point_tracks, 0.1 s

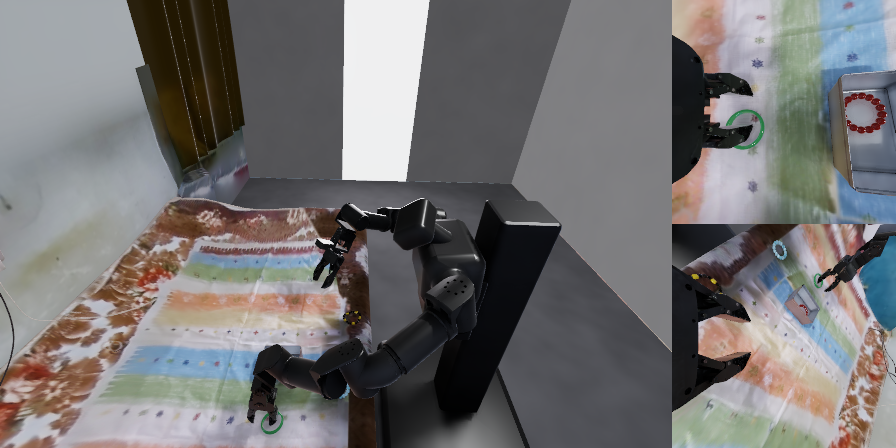R -74 266 1414, -47 88 13, -60 -42 68, 30. L -251 668 1079, -15 84 53, 99 16 3, 22. Camera 1173, 0 -84 -54
0: (332.0, 260.5, 1.399)
1: (322.7, 286.7, 1.398)
2: (316.4, 280.5, 1.431)
10: (263.1, 400.6, 1.016)
11: (268.4, 420.7, 1.079)
12: (256.1, 418.9, 1.078)

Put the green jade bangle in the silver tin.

0: (332.0, 260.5, 1.398)
1: (322.8, 286.7, 1.397)
2: (316.4, 280.6, 1.431)
10: (263.1, 400.4, 1.017)
11: (265.2, 420.0, 1.080)
12: (259.3, 419.2, 1.080)
